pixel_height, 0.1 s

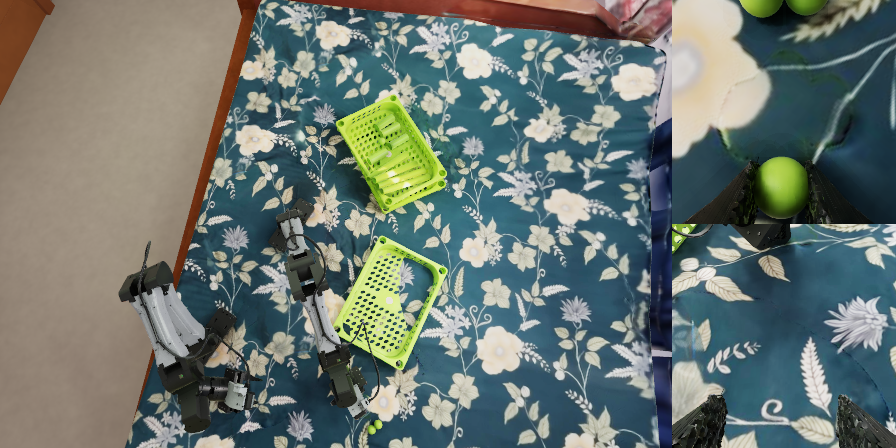R -224 1111 -150, 76 64 -12, -14 -1 -99, 55. L 63 1248 -185, 34 78 -52, -85 1 -53, 24. Camera 1265, 0 96 29, 100 0 0

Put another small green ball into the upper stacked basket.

R256391153500500500501 L359385066495488499496
